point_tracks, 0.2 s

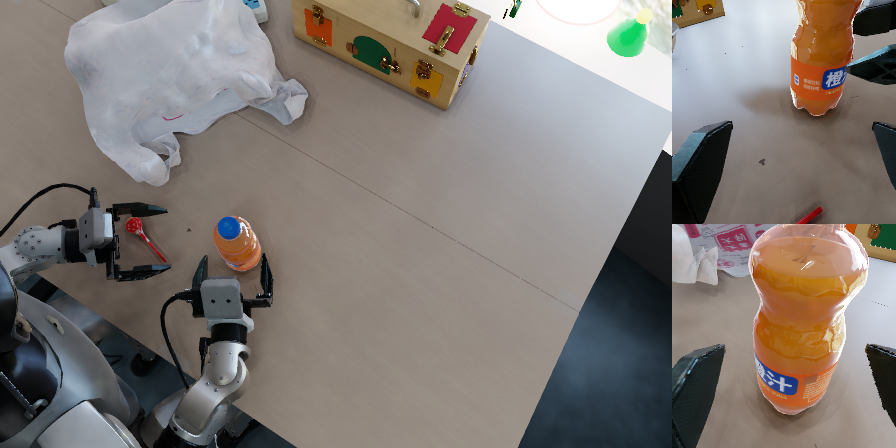R -148 55 920, -2 -86 50, 100 -2 -1, 81. L -259 22 939, 96 -8 25, 15 94 -30, 82. Camera 971, 0 -30 -95
0: (228.7, 340.7, 0.860)
1: (200.0, 262.6, 0.920)
2: (269.0, 261.0, 0.919)
10: (75.2, 245.8, 0.909)
11: (164.0, 272.2, 0.924)
12: (159.2, 206.9, 0.954)

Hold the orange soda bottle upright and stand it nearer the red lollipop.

0: (236.3, 363.7, 0.829)
1: (202.5, 282.6, 0.889)
2: (275.0, 278.8, 0.890)
10: (90.0, 248.6, 0.909)
11: (175.4, 282.6, 0.920)
12: (176.6, 216.1, 0.951)
